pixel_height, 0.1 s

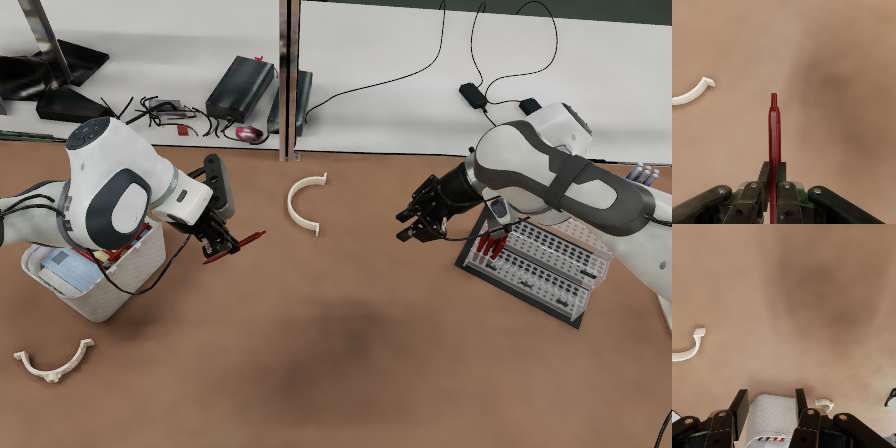R 198 788 549, -58 81 -5, -7 -11 -99, 44. L -122 839 522, 49 87 5, 25 -9 -96, 9. Camera 1097, 7 82 57, 100 -9 0

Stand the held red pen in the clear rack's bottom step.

R386228322505495511500 L252248261505511489491
